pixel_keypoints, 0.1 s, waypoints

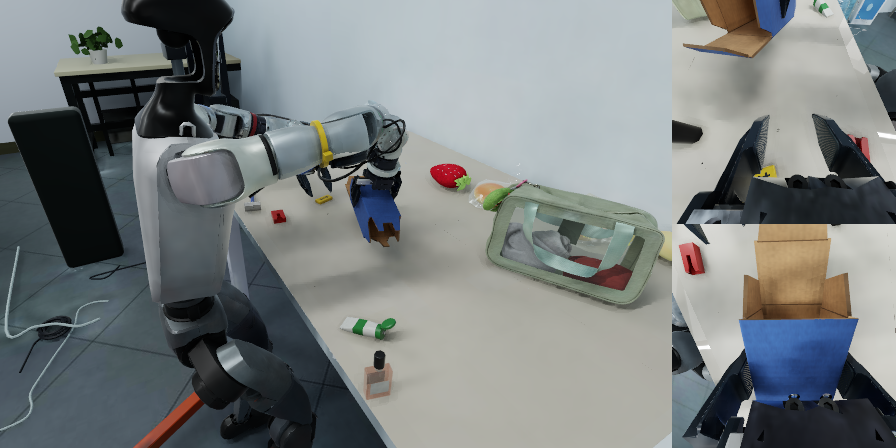R 74 -46 852, -17 67 72, 97 -1 24, 67. L -39 -82 969, 37 87 -32, -88 22 -42, 47. Camera 483, 0 -86 -50

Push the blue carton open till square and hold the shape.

R564404486534454511556460496 L467391501473453502495446498
